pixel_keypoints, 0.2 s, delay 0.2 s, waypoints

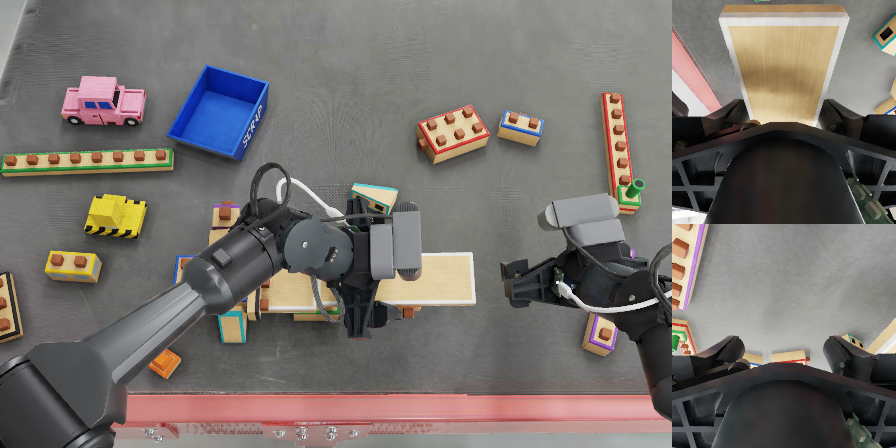R 261 52 782, -14 -12 98, -98 15 -12, 76. L 65 69 785, 54 27 80, 1 -95 31, 63. Camera 840, 3 -46 -88

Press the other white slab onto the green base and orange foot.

R763594499747553500671572499 L512534532557541523559589541
